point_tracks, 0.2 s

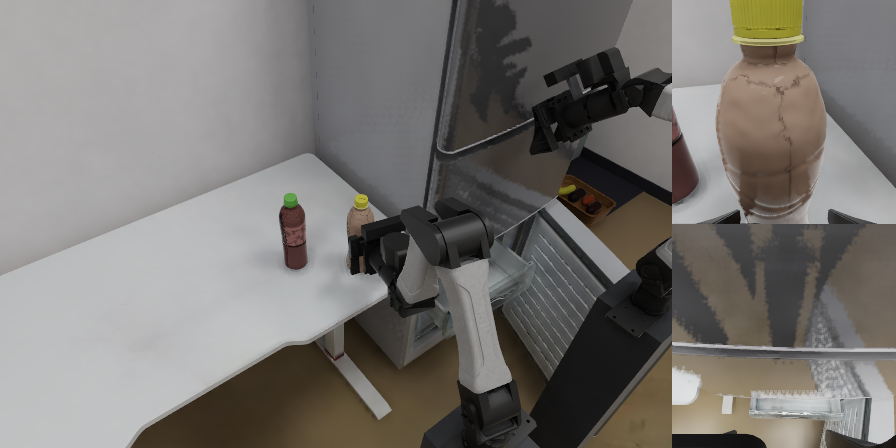R 466 -174 1077, -40 9 91, 82 -42 40, 74. L 69 63 1162, -35 -49 80, 93 -25 26, 73. Camera 913, -1 -73 -68
0: (593.7, 131.2, 0.968)
1: (532.0, 152.9, 1.059)
2: (559.4, 138.0, 1.096)
10: (387.0, 279.4, 1.066)
11: (382.7, 245.3, 1.174)
12: (347.0, 255.6, 1.150)

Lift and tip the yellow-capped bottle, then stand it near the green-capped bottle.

0: (593.7, 131.2, 0.968)
1: (532.0, 153.0, 1.059)
2: (559.4, 138.1, 1.096)
10: (382.7, 274.6, 1.075)
11: (377.9, 239.8, 1.180)
12: (342.5, 250.5, 1.155)
